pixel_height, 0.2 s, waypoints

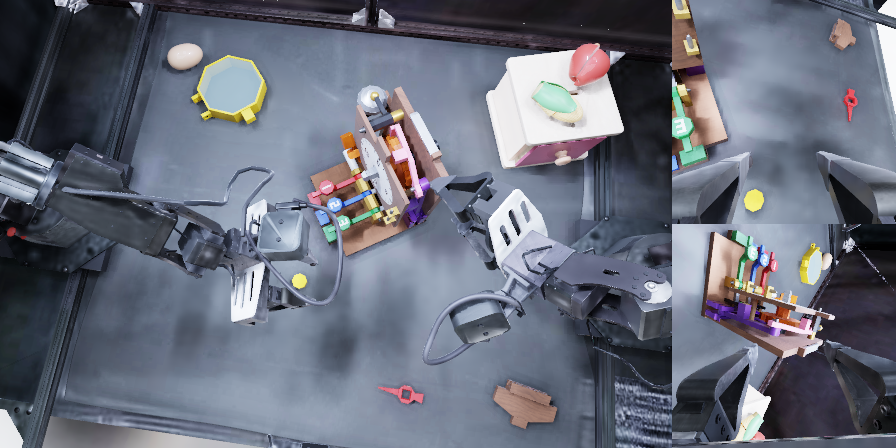R 128 493 140, -56 62 55, -49 -78 39, 67. L -45 591 61, 70 69 -18, -1 -24 -97, 50. Camera 718, -1 97 23, 100 1 0

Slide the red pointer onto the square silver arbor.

R450205225500500500501 L307311116507510507502
